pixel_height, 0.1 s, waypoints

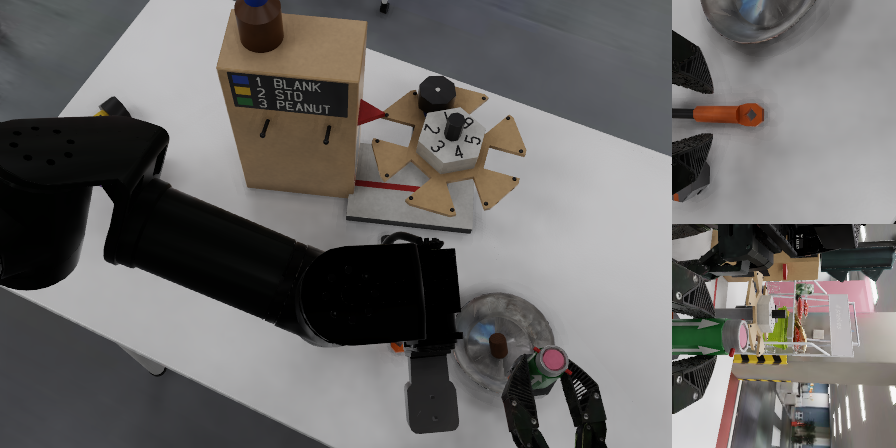R 219 672 161, -8 1 100, 100 0 8, 32. L 81 789 258, -2 96 26, -100 0 -8, 39. Camera 826, 0 90 44, 100 0 0

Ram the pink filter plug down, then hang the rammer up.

R542362155500500500488 L397311024498499500499
